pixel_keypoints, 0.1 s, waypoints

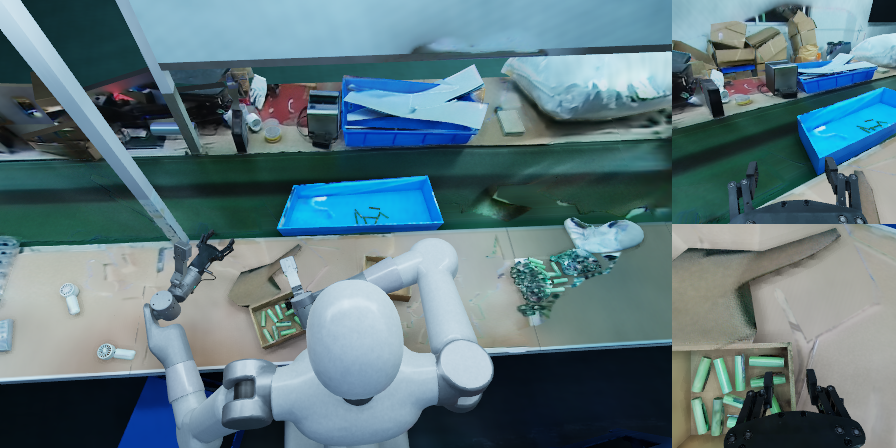R -122 234 1288, -19 4 98, 91 -38 19, 35. L -360 46 1269, 44 -72 54, 90 35 -26, 70. Camera 1332, 0 -48 -88

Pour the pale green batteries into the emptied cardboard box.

R467618500453615499472603501 L362567500398530500374514500
